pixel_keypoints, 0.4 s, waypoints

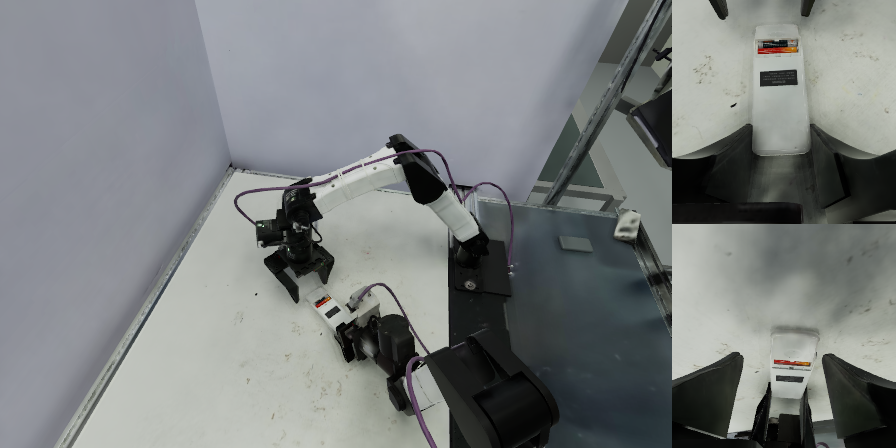R -66 151 930, -6 69 72, 75 -44 49, 76. L 27 241 881, -56 -31 77, 80 -44 41, 54. Camera 826, 1 -68 -73

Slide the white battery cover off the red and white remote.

R475558528463620527495585524 L548714504521666502507680517
